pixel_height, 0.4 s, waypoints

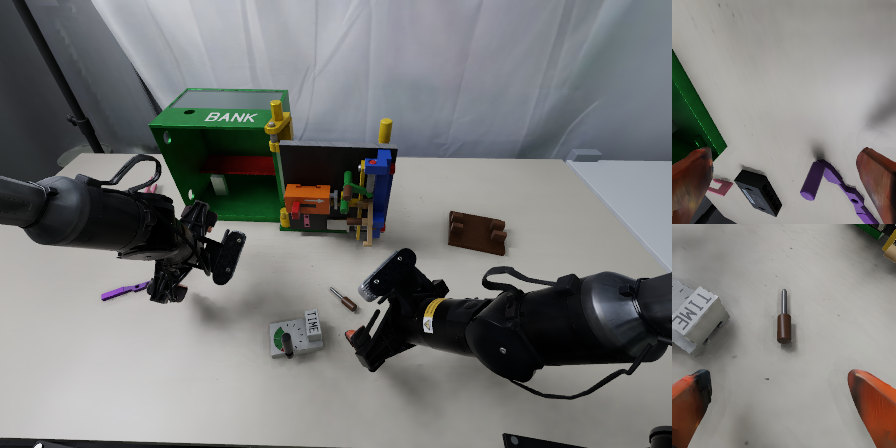R 63 428 236, -43 76 49, 74 -1 67, 99. L -256 421 348, -22 83 51, -27 45 -85, 99. Camera 481, 0 70 72, 100 0 0

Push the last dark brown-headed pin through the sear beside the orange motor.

R377315054500500500501 L179257064487508538501
